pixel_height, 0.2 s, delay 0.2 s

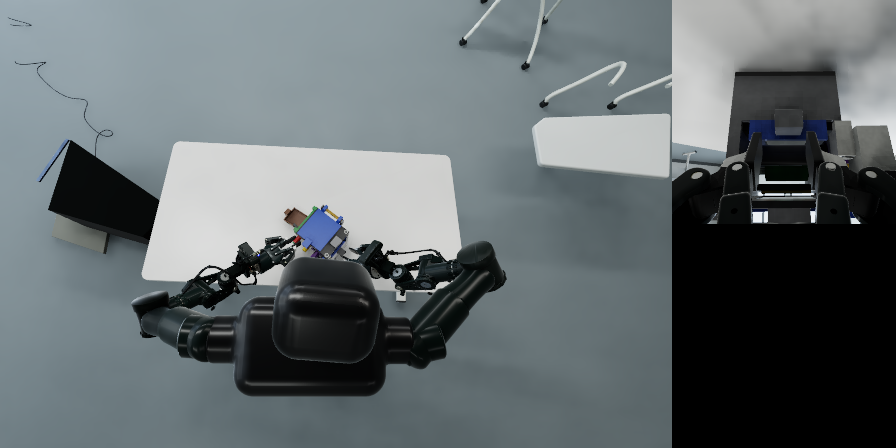R 59 1184 276, -56 71 44, -62 -1 -78, 36. L -133 1162 316, 77 28 57, 63 -24 -73, 28. Camera 1283, 1 95 31, 100 -1 0

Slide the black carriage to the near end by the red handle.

R357251118500501499501 L295241120507509503501
